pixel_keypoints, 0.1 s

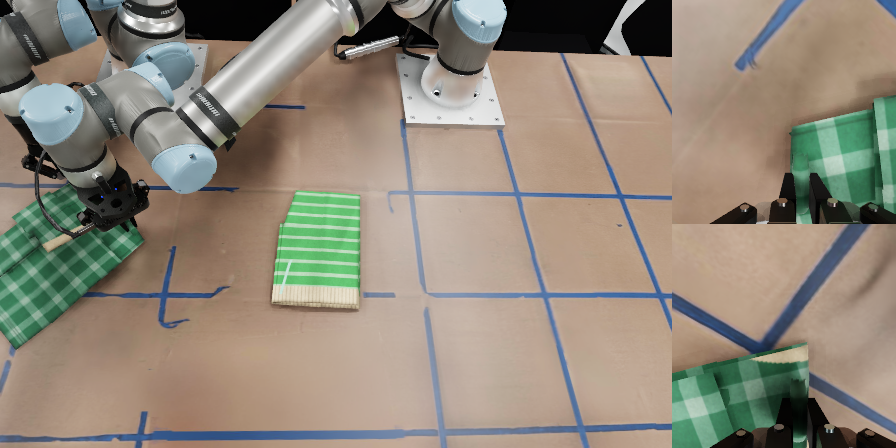R -521 -87 906, 12 70 71, 81 -48 34, 12. L -407 -1 875, -7 50 87, -76 54 -37, 11. Camera 810, 7 -50 -86

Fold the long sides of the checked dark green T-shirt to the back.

R211362501240440503250433498 L271448502289503504298496499
